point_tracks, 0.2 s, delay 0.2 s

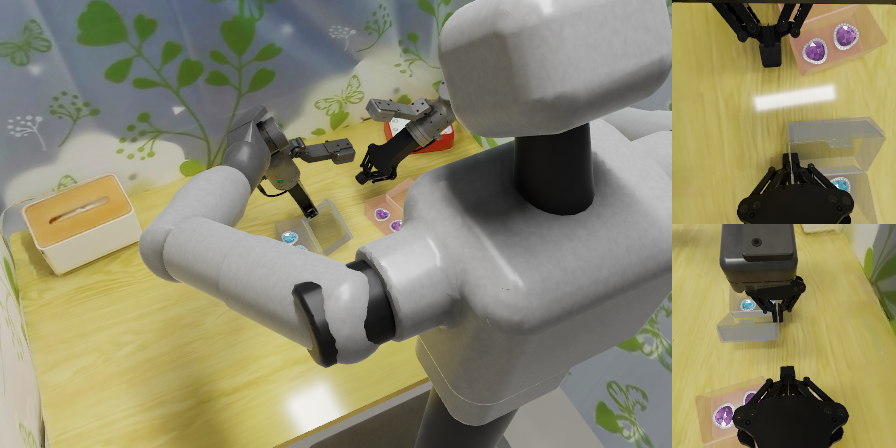R 50 -91 1296, -75 61 26, -40 -73 56, 0. L -46 -24 1295, 32 45 83, 41 73 -55, 2. Camera 1043, 0 -61 -79
0: (405.9, 141.5, 1.264)
1: (362.4, 182.9, 1.290)
2: (358.3, 176.2, 1.302)
10: (290.9, 182.2, 1.195)
11: (315.4, 216.0, 1.289)
12: (311.2, 208.2, 1.301)

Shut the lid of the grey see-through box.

0: (406.0, 141.6, 1.263)
1: (362.4, 183.0, 1.290)
2: (358.3, 176.3, 1.301)
10: (285.4, 190.7, 1.185)
11: (313.0, 214.3, 1.288)
12: (306.7, 208.5, 1.297)
